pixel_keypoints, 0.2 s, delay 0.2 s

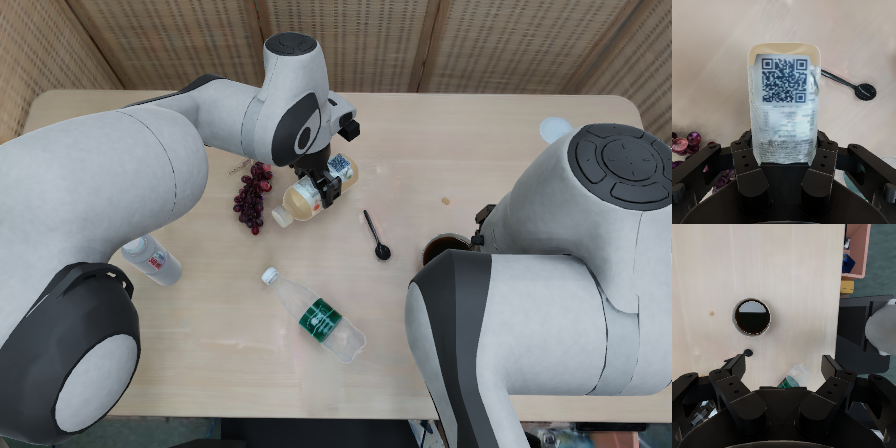R 186 73 593, 2 34 94, -3 94 -34, 85. L -39 -63 885, 6 54 84, 66 61 -44, 57. Camera 894, 0 -35 -94

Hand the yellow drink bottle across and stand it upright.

L461367480486454461470449446
